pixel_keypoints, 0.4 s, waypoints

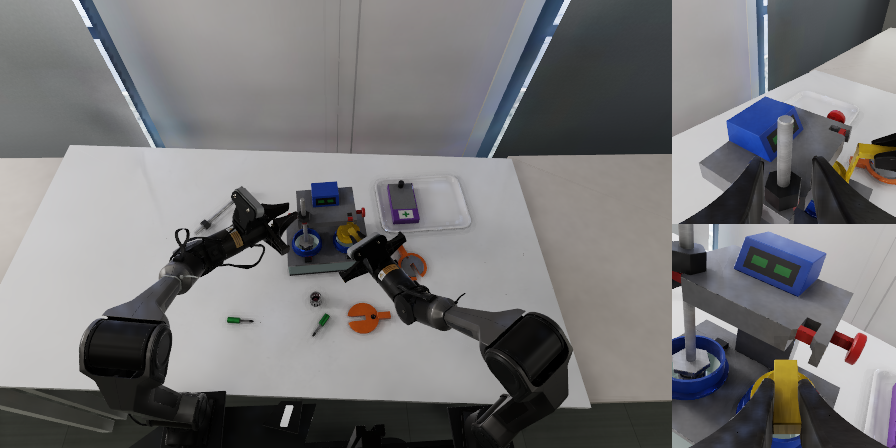R 51 34 928, -44 -54 72, 83 -55 11, 14. L -102 -26 876, 75 -42 52, 64 64 -41, 29. Camera 960, 1 -55 -84

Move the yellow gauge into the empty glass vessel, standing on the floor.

R549571506519527507525520506 L407517500462494498446471501
